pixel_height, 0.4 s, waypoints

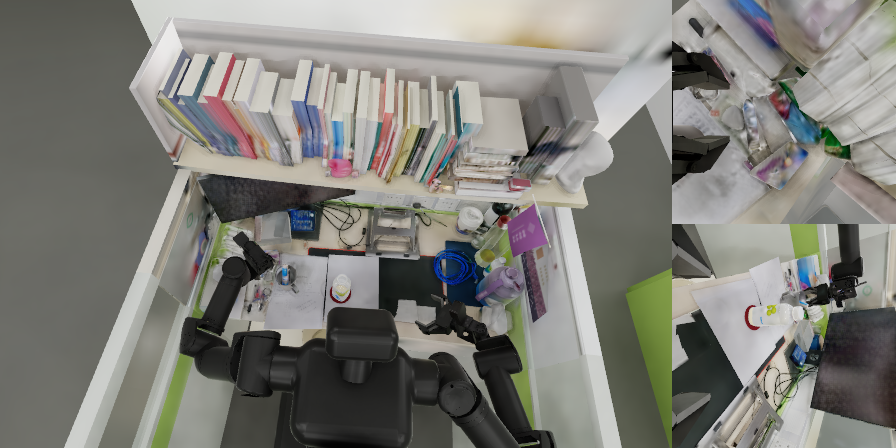R 317 1234 347, -74 42 52, 57 0 82, 106. L -260 1358 522, -4 100 7, 74 -2 68, 49. Camera 1435, 2 88 48, 100 -2 0

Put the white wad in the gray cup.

R421308201500500500501 L269277011489484492501
